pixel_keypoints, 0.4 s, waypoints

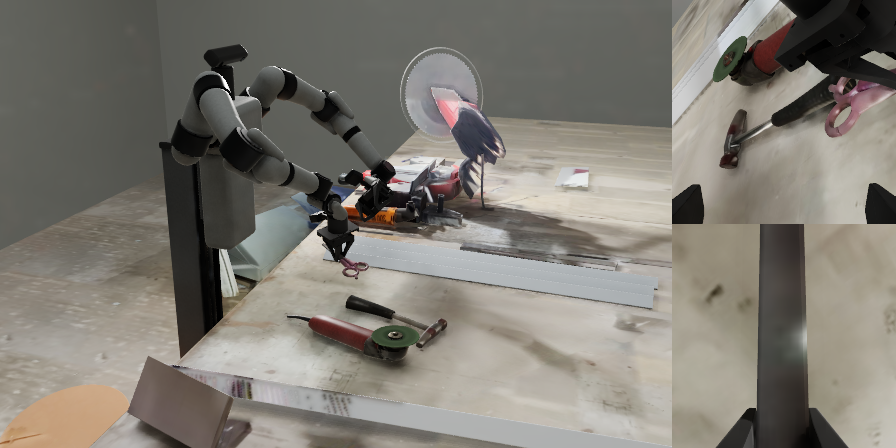R 8 91 1911, 4 86 51, 79 -33 51, 19. L 100 -34 1965, -22 55 -81, -61 57 55, 61. Camera 824, 0 -94 -34

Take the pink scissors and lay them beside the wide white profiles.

R502512522497573513503569509 L543447507527492509546464506
